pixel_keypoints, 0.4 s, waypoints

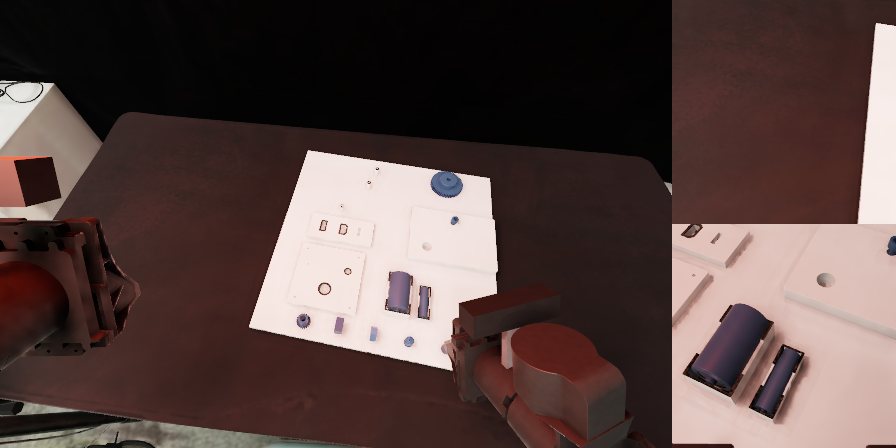R 167 174 461, -19 -28 94, 97 -20 13, 13. L -216 70 325, -3 -27 96, 100 0 3, 25. Camera 528, 1 -53 -85

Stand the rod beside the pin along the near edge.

R675790507611688508623682504 L169739500308605500258605500
